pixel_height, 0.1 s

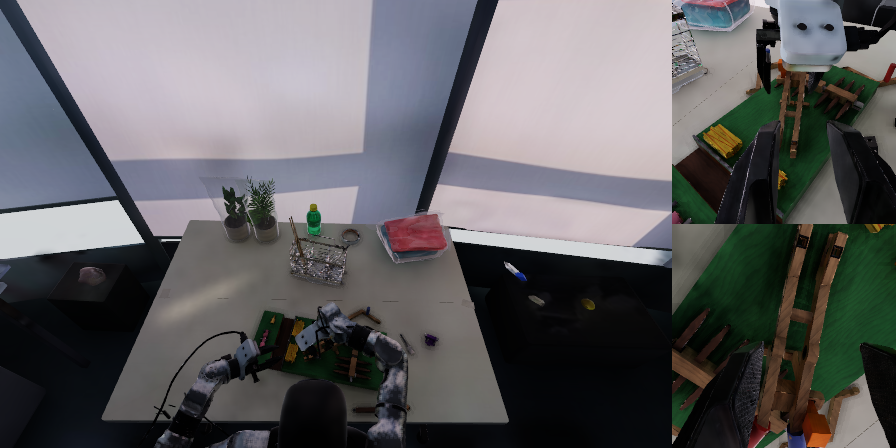R -13 964 415, -13 99 1, -56 -8 82, 53. L -135 884 344, 85 26 45, 47 0 -88, 27. Camera 1073, 2 73 69, 100 -3 0

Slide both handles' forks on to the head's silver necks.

R321341106487518507501 L277353188500500500501
